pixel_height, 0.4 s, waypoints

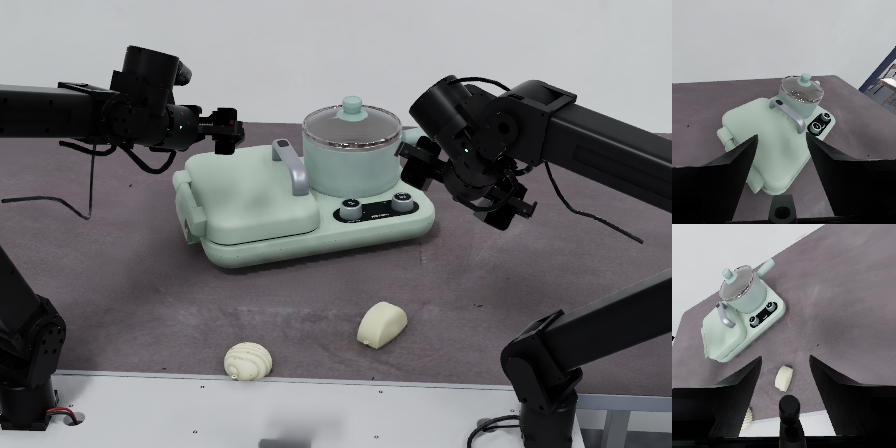R 143 549 1019, -7 68 73, 89 37 -26, 64. L -162 542 1186, 46 46 76, 88 -17 -44, 63. Camera 752, 0 50 87, 100 0 0

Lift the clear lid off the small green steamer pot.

R430220173469508500491 L258119214499507508494
